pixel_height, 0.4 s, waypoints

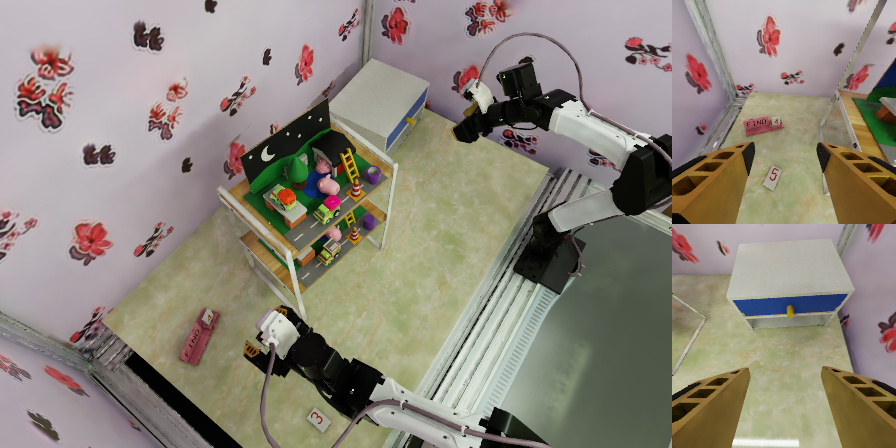R 325 824 808, -60 67 43, 58 0 81, 69. L -145 823 258, -77 32 55, 56 -6 82, 64. Camera 1024, 0 86 52, 100 0 0

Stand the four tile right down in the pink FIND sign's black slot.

R461122200500500500501 L318334210504538508506
